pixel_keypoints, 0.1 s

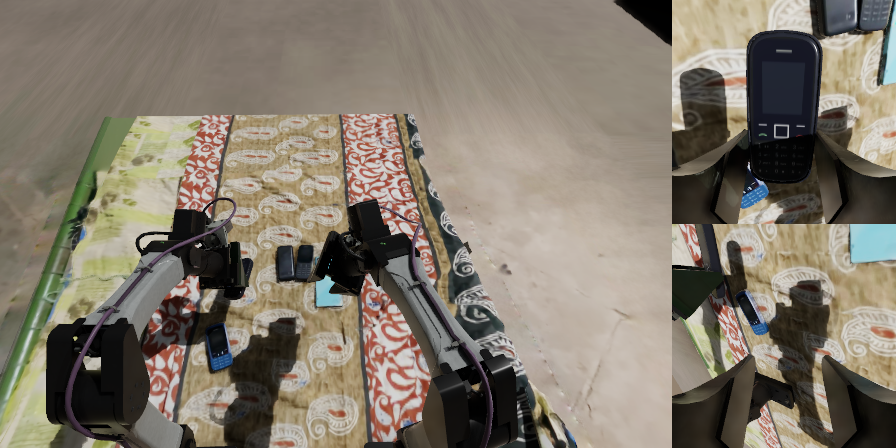R -29 126 766, -52 22 83, 79 48 37, 55. L -247 144 864, 30 21 93, 95 -14 -27, 52. Camera 881, 1 -62 -79

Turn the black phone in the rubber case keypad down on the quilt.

R494577563446561526463589534 L360575497407585482397584479
